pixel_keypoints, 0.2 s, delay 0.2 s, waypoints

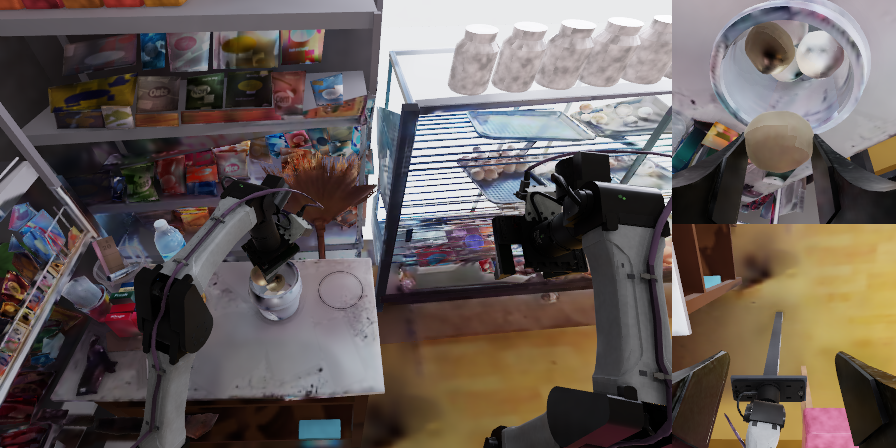R 347 88 636, 0 30 95, 100 -1 1, 87. L -175 114 838, 7 59 80, 65 59 -48, 50. Camera 825, -1 -70 -71

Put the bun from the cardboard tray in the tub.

R725551500 L417528498437580502424555498
